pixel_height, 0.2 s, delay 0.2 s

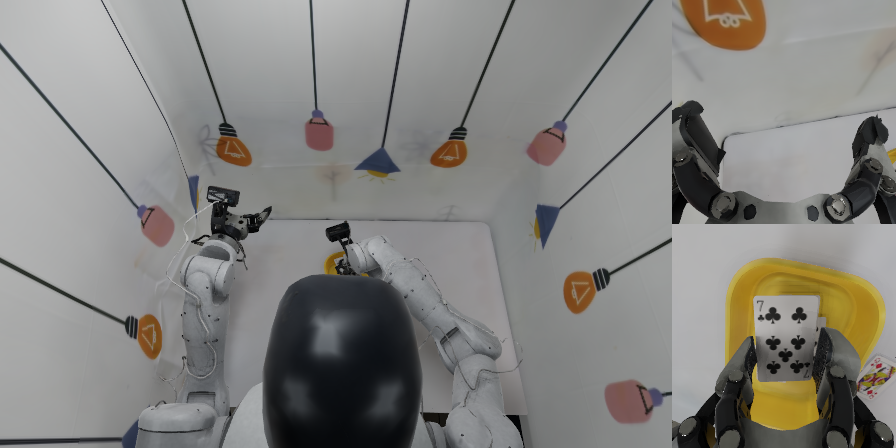R 42 1136 453, -22 95 24, 91 10 41, 55. L -230 894 537, 18 29 94, 98 1 -19, 120. Camera 1228, 1 88 47, 100 -1 0

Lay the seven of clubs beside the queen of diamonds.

R348266093500500499493
